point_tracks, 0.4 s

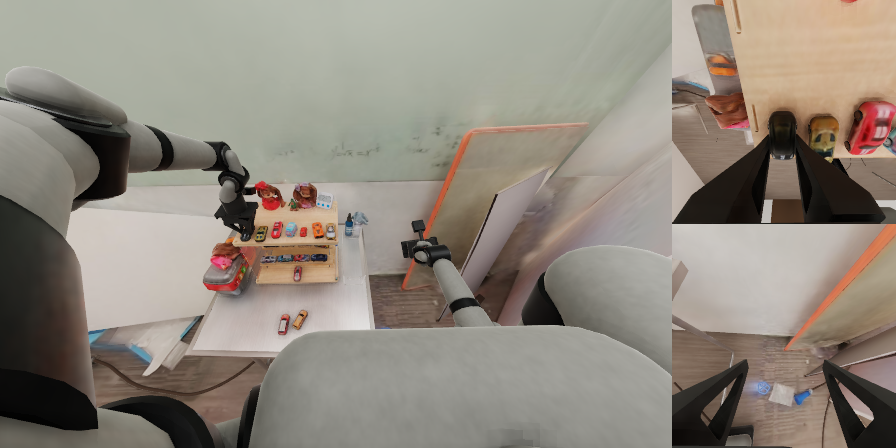R 343 93 810, 14 -1 99, 98 -17 -14, 89. L -282 21 595, -1 72 70, 100 1 1, 28. Base. Camera 693, 0 -72 -69
0: (424.8, 249.6, 0.691)
1: (402.7, 247.4, 0.818)
2: (428.9, 243.6, 0.803)
10: (232.8, 199.9, 0.512)
11: (254.4, 230.6, 0.595)
12: (239.2, 230.4, 0.595)
base: (0.000, 0.000, 0.000)

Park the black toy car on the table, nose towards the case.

10: (231.6, 194.6, 0.501)
11: (252.6, 226.6, 0.585)
12: (238.9, 226.4, 0.584)
